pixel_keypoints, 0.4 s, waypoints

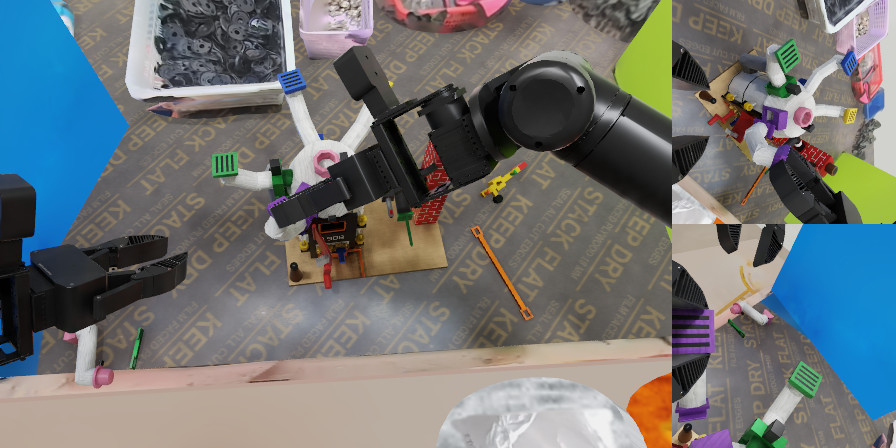R -60 -17 632, -78 32 53, 43 -34 84, 36. L -198 38 602, 62 -21 76, 76 40 -51, 38. Camera 873, 0 -42 -91

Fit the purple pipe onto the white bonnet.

R510417541442492565450484516 L180613522305600506282571521
